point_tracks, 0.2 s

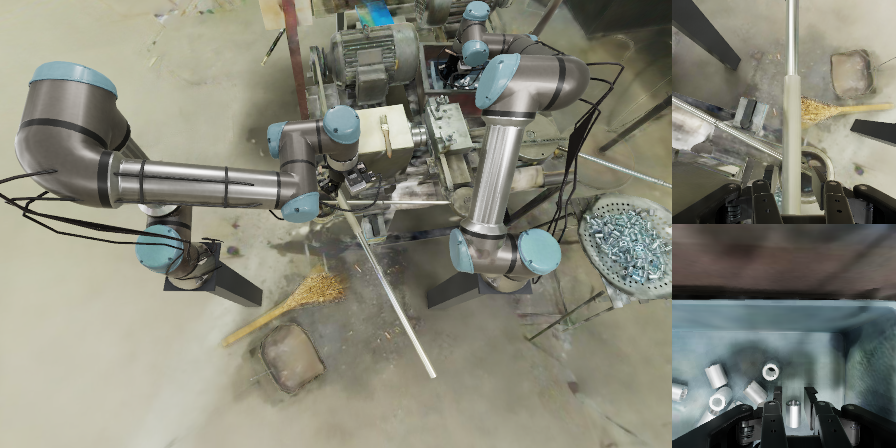R 456 -569 1346, 2 35 94, -100 2 1, 24. L 19 -100 963, 2 34 94, -90 42 -14, 40. Camera 1846, -2 -34 -94
0: (458.3, 59.6, 1.233)
1: (454.1, 83.5, 1.345)
2: (443.1, 83.7, 1.346)
10: (342.7, 169.0, 0.851)
11: (333.3, 193.8, 0.959)
12: (351.8, 185.5, 0.967)

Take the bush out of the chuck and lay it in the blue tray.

0: (459.1, 56.8, 1.222)
1: (455.5, 81.1, 1.334)
2: (443.1, 81.4, 1.335)
10: (342.7, 169.0, 0.851)
11: (333.4, 193.8, 0.959)
12: (351.8, 185.6, 0.967)
